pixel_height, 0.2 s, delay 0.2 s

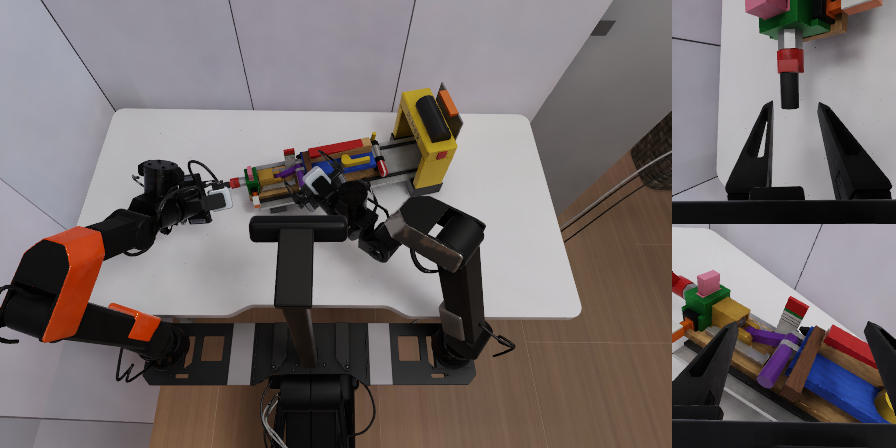R -54 746 521, -59 8 80, 75 -32 59, 97. L -256 784 485, 34 64 69, 18 68 -71, 33. Camera 896, 2 89 46, 100 -2 0

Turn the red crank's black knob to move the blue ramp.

R305169151500500500501 L218188112501499501501
